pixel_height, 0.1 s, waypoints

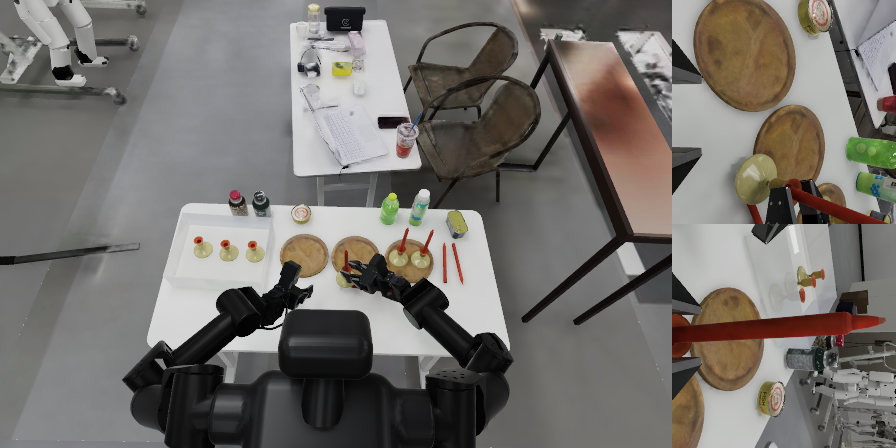R 63 1228 617, -78 35 52, 55 0 83, 33. L -84 1226 559, 40 65 65, 85 -1 -52, 49. Camera 1338, 2 84 55, 100 -2 0

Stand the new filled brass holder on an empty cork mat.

R353262115501510500487 L294278117500501500504
